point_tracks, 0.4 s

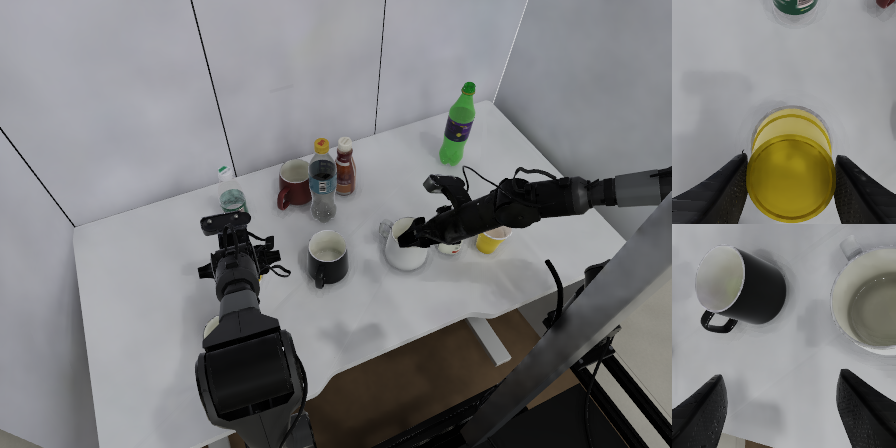R 154 29 906, -60 30 74, 77 -4 64, 61. L -183 76 914, -15 8 99, 96 -21 17, 48. Camera 921, 0 -59 -81
0: (466.8, 220.1, 0.817)
1: (401.8, 240.3, 0.880)
2: (429.9, 237.8, 0.932)
10: (238.4, 263.9, 0.796)
11: (258.8, 259.6, 0.920)
12: (223.9, 267.3, 0.909)

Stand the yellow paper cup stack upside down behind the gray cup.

0: (459.9, 216.8, 0.824)
1: (402.7, 243.7, 0.896)
2: (427.1, 233.5, 0.941)
10: (214.1, 258.6, 0.815)
11: (235.5, 263.5, 0.938)
12: (202.9, 274.9, 0.922)
